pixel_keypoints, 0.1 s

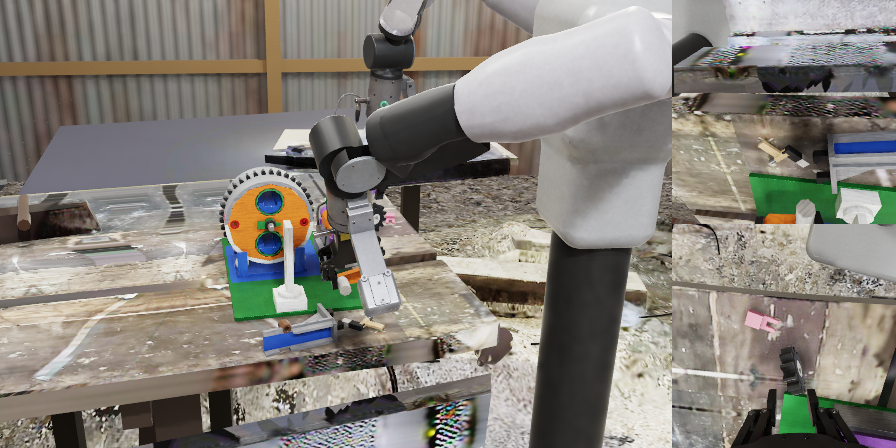R 74 -66 1401, -8 89 46, 30 46 -84, 28. L 23 73 1085, 3 59 81, -97 22 -12, 46. Camera 531, 0 -93 -36

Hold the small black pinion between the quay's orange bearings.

R543353506533440500544452504 L515503500509578503523573497
